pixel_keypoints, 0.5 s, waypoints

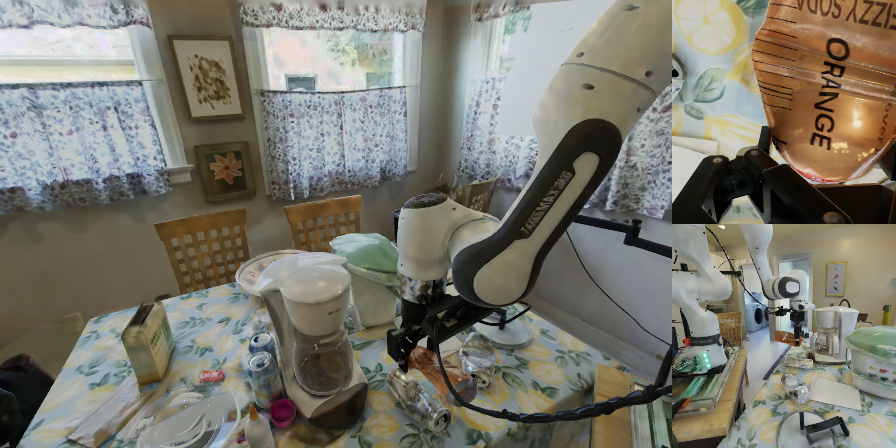R 169 280 598, 7 93 37, -87 23 -44, 73. Camera 639, -6 -93 -36

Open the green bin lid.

R617559709625612688597625723
